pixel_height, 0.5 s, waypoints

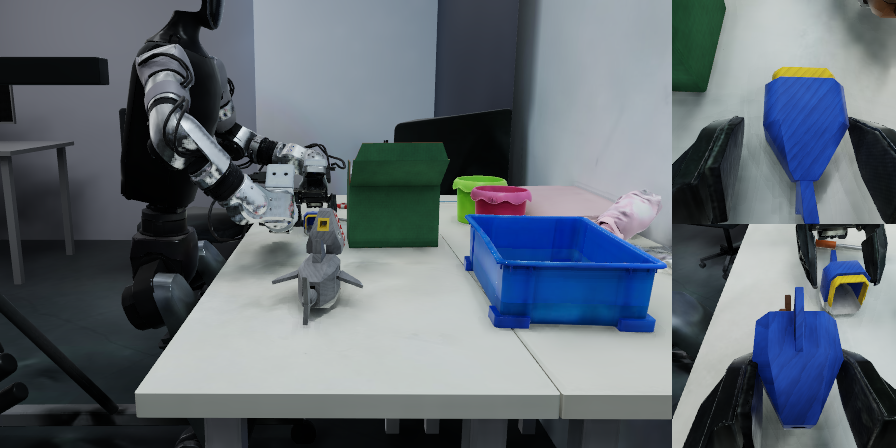R -100 219 1086, -4 31 95, 100 2 3, 41. L -42 242 1210, 6 57 -82, -100 -1 -8, 60. Camera 272, 0 20 98, 100 0 0

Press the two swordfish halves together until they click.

R299223045489501501488 L314223024502503500469
